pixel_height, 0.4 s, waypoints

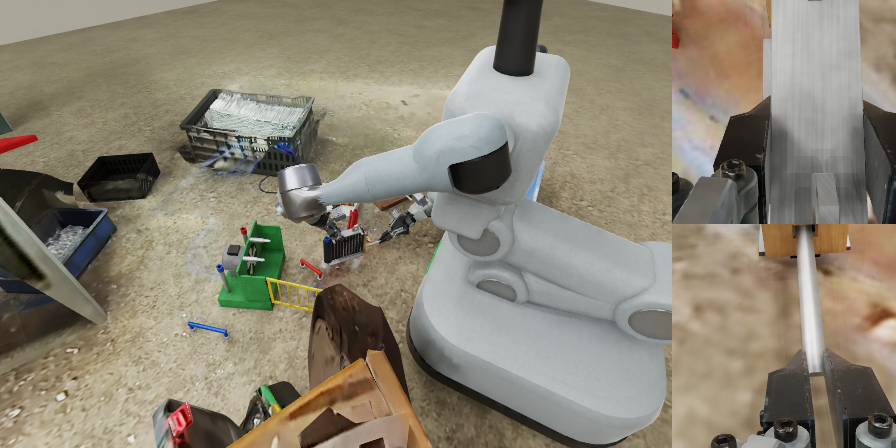R 175 1067 959, -77 55 -31, -38 0 93, 8. L 25 983 899, 53 82 21, 37 0 -93, 29. Camera 1090, 0 71 70, 100 0 0

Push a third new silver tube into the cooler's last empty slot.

R379240028500500498492 L344238108500500500471
